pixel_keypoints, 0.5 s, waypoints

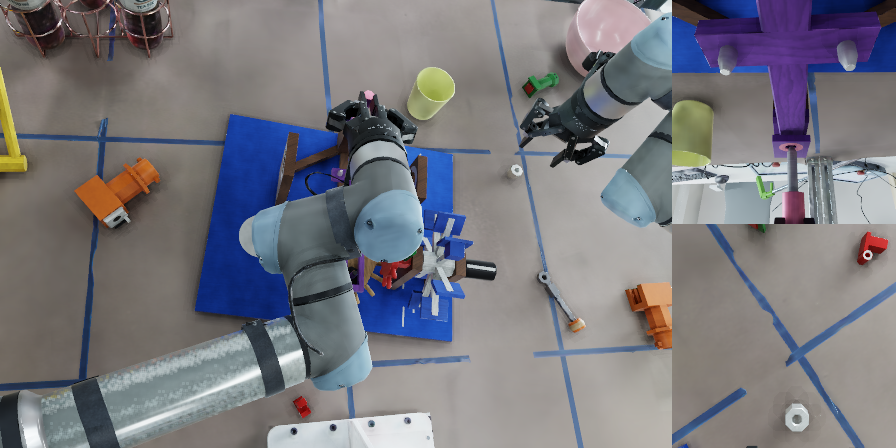R 367 -131 939, -20 33 92, 84 54 -1, 62. L 49 -188 805, -3 -64 77, -98 -15 -16, 15. Camera 850, 20 -33 -92

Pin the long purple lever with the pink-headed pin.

R744341500682373500722411500 L537383507524320508537323504
